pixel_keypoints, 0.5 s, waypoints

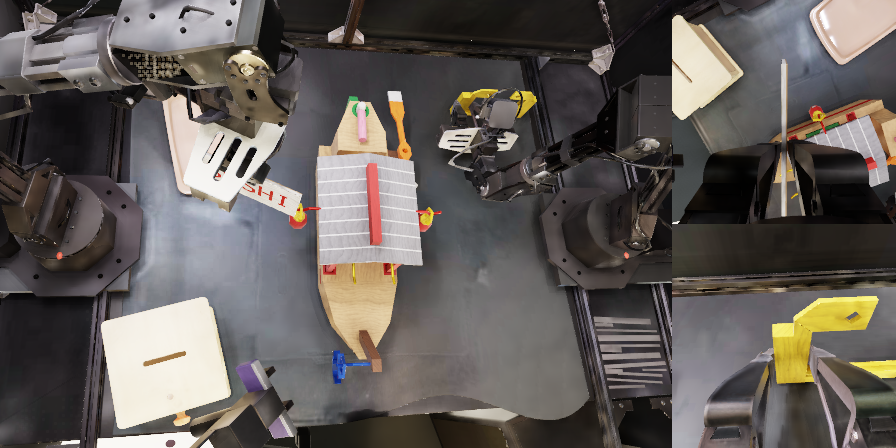R 260 -241 1008, -10 -83 54, 98 0 19, 26. L -90 -53 527, -19 30 93, 36 -86 35, 3. Camera 861, 18 -31 -93

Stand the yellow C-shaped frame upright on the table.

R643391501613323499643325503 L420340500419414498412436501
